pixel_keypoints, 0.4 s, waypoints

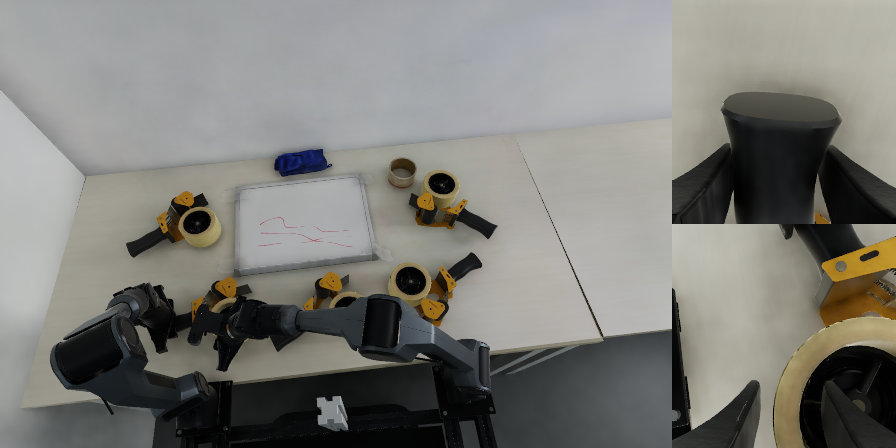R -264 266 913, -47 37 80, 15 -86 49, 35. L -418 259 979, 2 51 86, -27 -83 49, 47. Camera 1001, -2 -50 -87

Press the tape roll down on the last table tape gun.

R403640481384689470396623497 L316631500337646489337659511
